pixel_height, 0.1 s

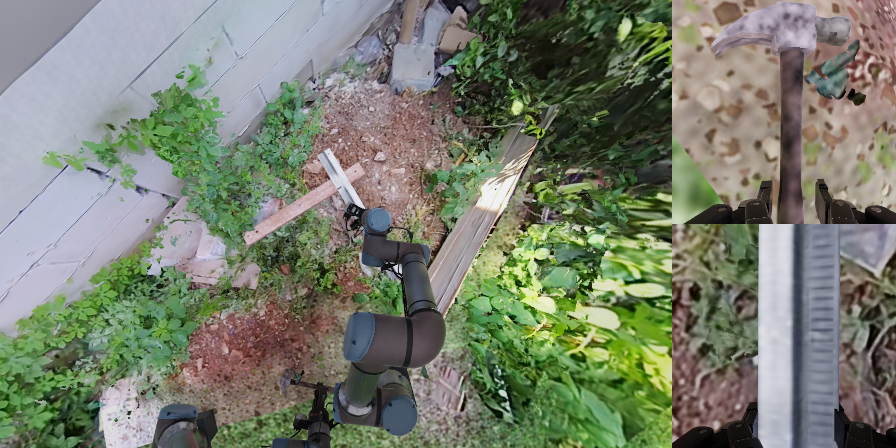R 114 1467 152, -11 99 13, -85 -2 -53, 58. L -61 1468 -521, -4 89 46, 29 -43 86, 37. Camera 1507, 0 100 9, 100 0 0

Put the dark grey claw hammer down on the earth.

R362218039500500500461 L319388035500500500501
